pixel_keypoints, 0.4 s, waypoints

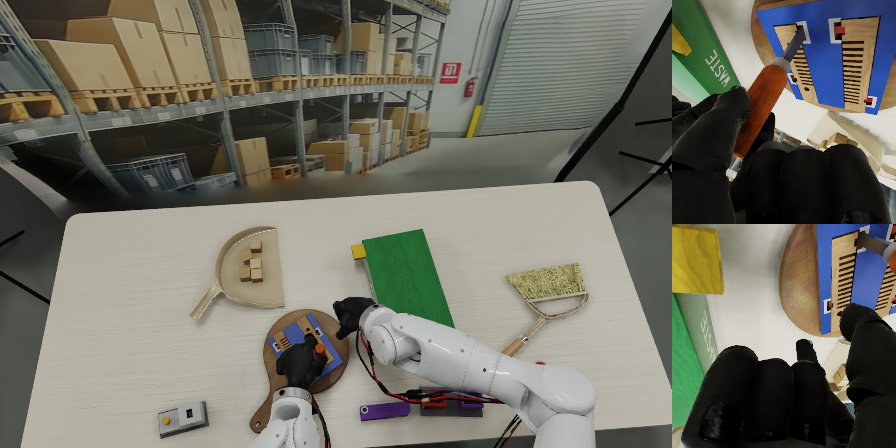R 15 250 1298, -66 52 54, -7 68 -73, 39, tips 7 -113 206, 12 -162 200, -3 -123 128, 10 -123 116, 29 -121 107. L -38 300 1253, 69 -15 71, -62 -63 47, 19, tips 2 130 218, -2 156 201, -14 122 126, 0 125 114, 14 123 106. Camera 1369, -1 -49 -87

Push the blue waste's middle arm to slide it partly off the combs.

R541621500507641498505666502t500500500i500500500 L437721486475689482480699489t500500500i500500500
